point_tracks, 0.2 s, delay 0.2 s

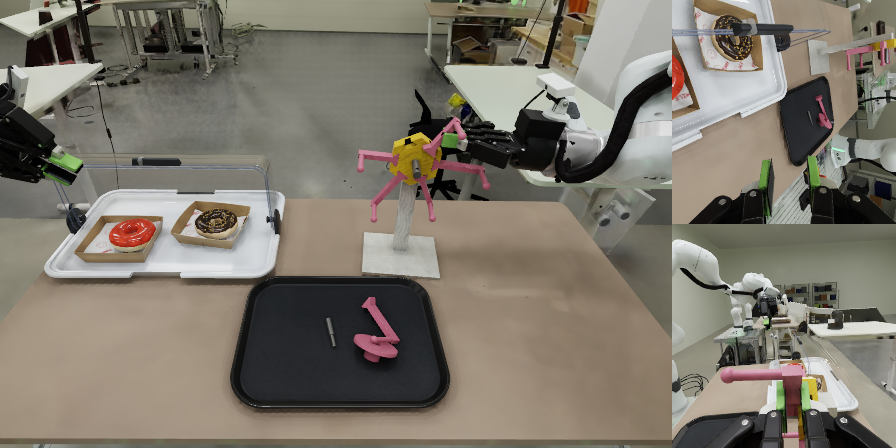R 190 -144 655, -99 -12 0, 7 -60 80, 15. L -428 -85 624, 80 45 39, 59 -55 -59, 34. Camera 581, 2 -79 -62
0: (520.0, 146.7, 0.655)
1: (451.0, 142.5, 0.641)
2: (447.5, 133.6, 0.669)
10: (-18.6, 130.3, 0.577)
11: (71.8, 160.0, 0.608)
12: (65.3, 181.3, 0.640)

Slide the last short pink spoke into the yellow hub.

0: (519.5, 147.3, 0.656)
1: (449.4, 140.4, 0.650)
2: (447.9, 135.0, 0.666)
10: (-18.6, 130.3, 0.577)
11: (71.7, 160.0, 0.608)
12: (65.4, 181.1, 0.640)
